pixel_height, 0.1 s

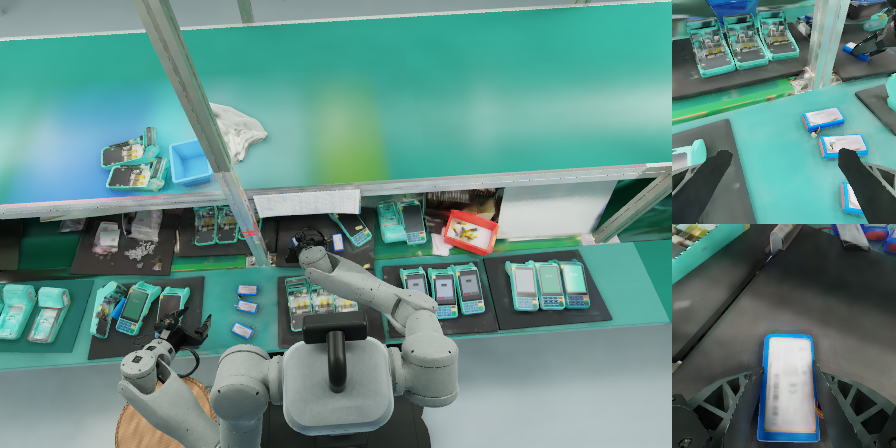R -159 1305 639, -32 71 63, 89 0 46, 37. L -443 1196 355, 24 58 78, 96 -2 -29, 82. Camera 1327, -2 88 48, 100 2 0

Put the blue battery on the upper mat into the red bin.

R299243030500500500485
